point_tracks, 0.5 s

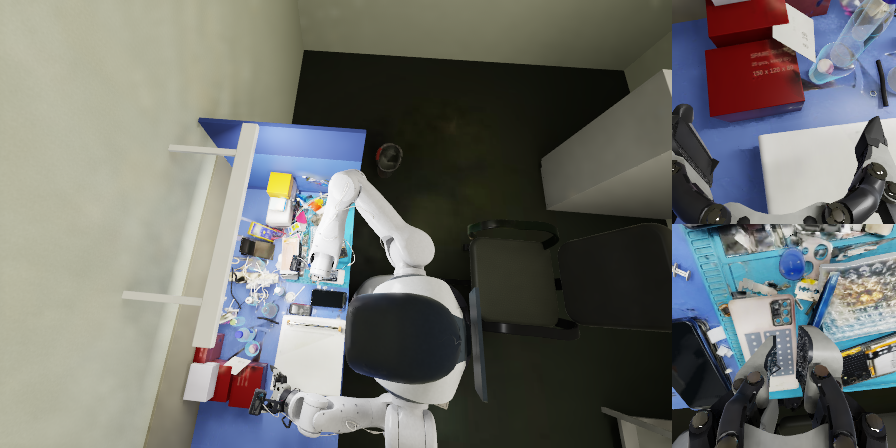R -85 200 1267, -15 23 96, 21 -94 25, 16. L -262 594 1009, -78 1 63, 24 -92 30, 121. Camera 1329, -1 -30 -95
0: (320.1, 265.1, 1.151)
1: (316.8, 271.1, 1.262)
2: (318.5, 263.3, 1.271)
10: (286.7, 398.1, 0.934)
11: (270.8, 364.8, 1.030)
12: (258.8, 406.9, 0.988)

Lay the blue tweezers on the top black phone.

0: (323.4, 262.3, 1.161)
1: (319.7, 267.8, 1.273)
2: (322.7, 260.2, 1.282)
